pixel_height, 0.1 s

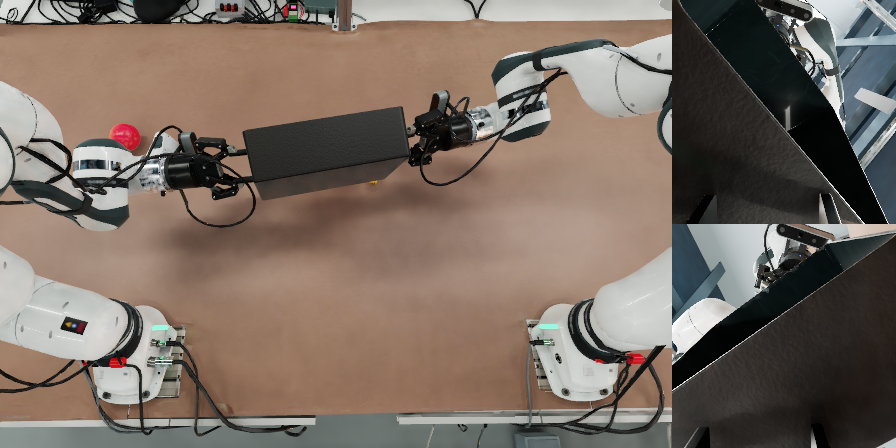R 144 779 475, -92 -15 -36, -3 94 -34, 61. L -186 769 419, 99 -15 2, -13 -79 60, 60. Camera 1028, 1 94 35, 100 -1 0

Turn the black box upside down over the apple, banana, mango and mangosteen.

R394145256476510491499 L259155264478493508501
